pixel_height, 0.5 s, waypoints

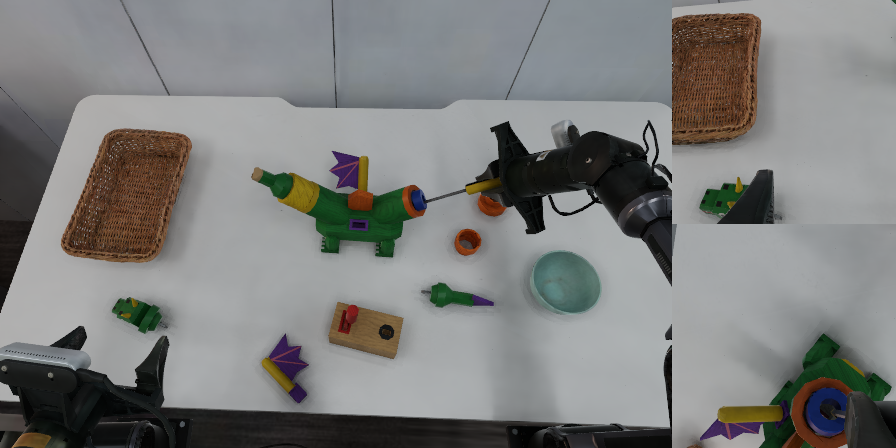R 227 637 384, -32 86 40, 35 50 -79, 18. L -281 566 120, 10 51 86, 99 1 -12, 99. Camera 855, -2 90 44, 100 3 0

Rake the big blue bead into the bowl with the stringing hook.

R492182226501499500482 L119343288
